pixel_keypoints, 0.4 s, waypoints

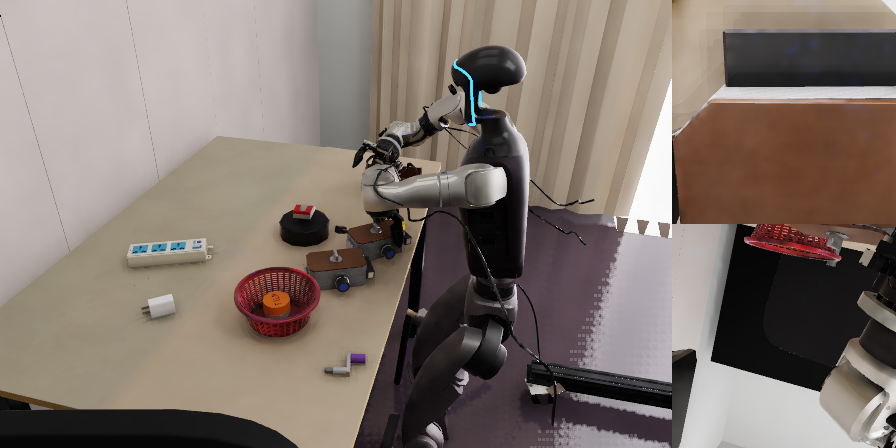R 85 -133 1418, -50 65 -57, 86 42 -29, 81. L 131 28 1373, 24 78 58, 41 46 -79, 81. Camera 756, 0 -86 -51

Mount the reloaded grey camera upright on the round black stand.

R555381500515408501552434499 L544458500560526512548509489
